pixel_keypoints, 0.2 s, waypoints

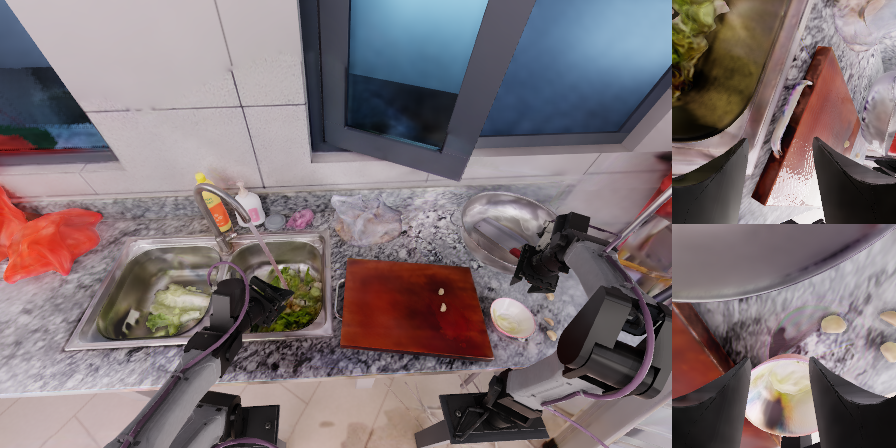R 519 168 778, 15 37 92, 87 40 -30, 43. L -138 202 750, 33 -21 92, 47 -81 -35, 49. Camera 802, -1 -67 -75

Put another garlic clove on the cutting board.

R743596479701591484722598498 L423648501455597499443627503
